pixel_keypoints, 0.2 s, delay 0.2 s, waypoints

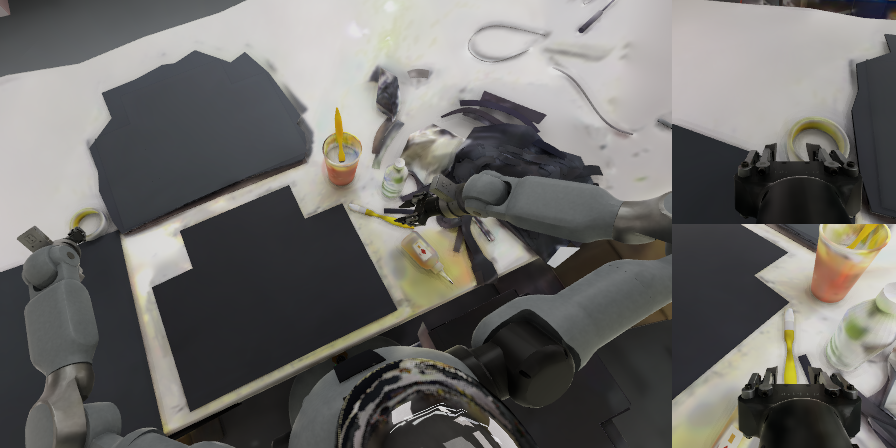R 182 -30 1073, -51 11 85, 36 -87 33, 44. L -757 31 1057, -48 -23 85, 73 -63 24, 43. Camera 1056, 0 -36 -93

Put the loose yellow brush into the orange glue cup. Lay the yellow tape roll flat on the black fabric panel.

R585481530555503529561479526 L233531527246506523230522525
